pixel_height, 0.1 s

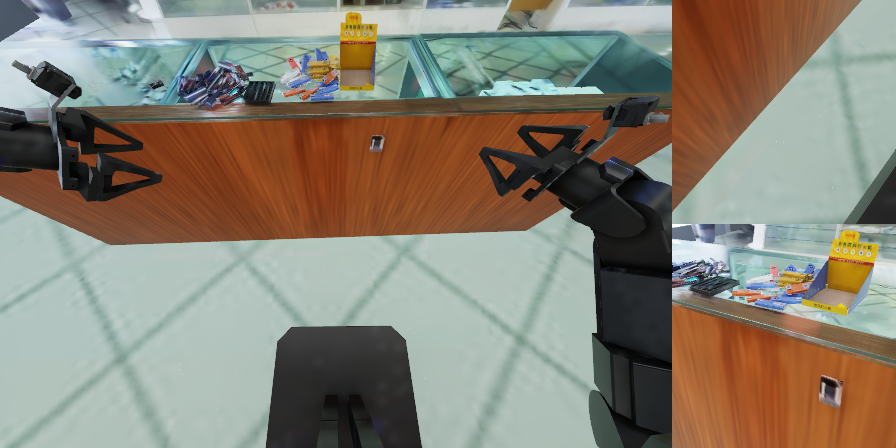R 286 241 293, -53 8 84, 85 0 53, 99. L -326 260 272, 56 68 48, 65 0 -76, 99. Base. Camera 438, 0 87 50, 100 0 0

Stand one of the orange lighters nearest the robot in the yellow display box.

R508143197500500500499 L143160178500500500500 B509497500
